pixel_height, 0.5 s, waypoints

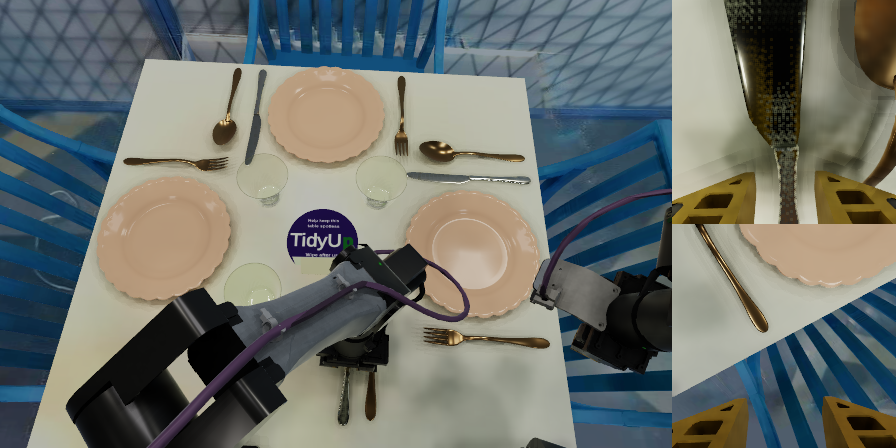R 316 537 91, 6 98 16, 48 -17 86, 34. L 18 683 57, -4 96 -28, 99 1 -11, 25. Camera 698, 0 92 38, 100 0 0

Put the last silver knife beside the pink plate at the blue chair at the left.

R590322161500500500499 L348362013499499499496
